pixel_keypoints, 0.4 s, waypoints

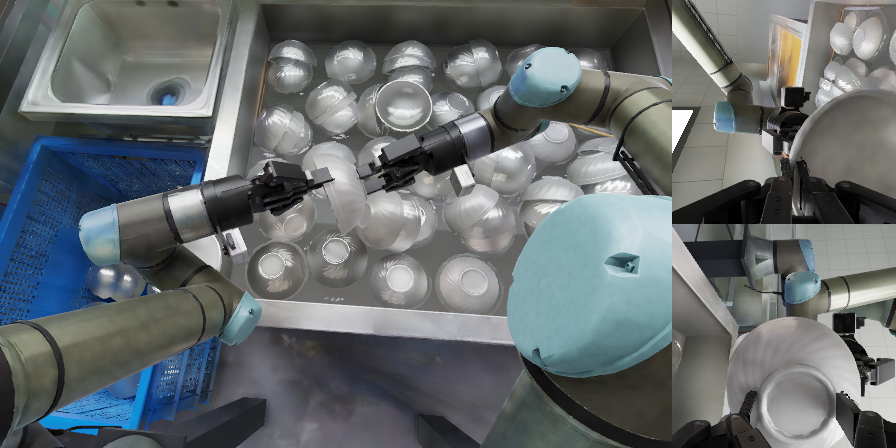R 46 -73 629, -93 37 0, -12 -30 -95, 64. L -22 -70 562, 93 -28 25, -13 39 91, 7. Camera 901, -5 -33 -94

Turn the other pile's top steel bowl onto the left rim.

R591399506527443466526427526 L409454472487432481488422492
